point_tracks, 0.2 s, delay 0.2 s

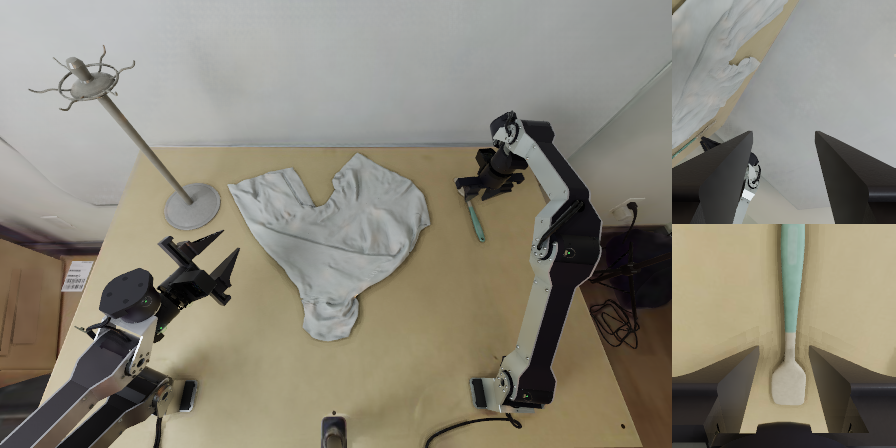R 385 -71 795, 0 45 89, -99 9 -5, 47. L -220 39 583, 47 -64 61, -49 -76 -42, 47. Camera 702, 1 -46 -89
0: (497.4, 171.4, 0.688)
1: (487.2, 197.0, 0.797)
2: (463.8, 199.2, 0.794)
10: (179.6, 289.4, 0.510)
11: (216.0, 230.7, 0.568)
12: (237.6, 255.1, 0.597)

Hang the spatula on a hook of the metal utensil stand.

0: (494.5, 174.1, 0.698)
1: (484.7, 199.3, 0.807)
2: (461.8, 201.4, 0.803)
10: (179.6, 289.4, 0.510)
11: (216.2, 230.9, 0.569)
12: (237.4, 254.8, 0.597)
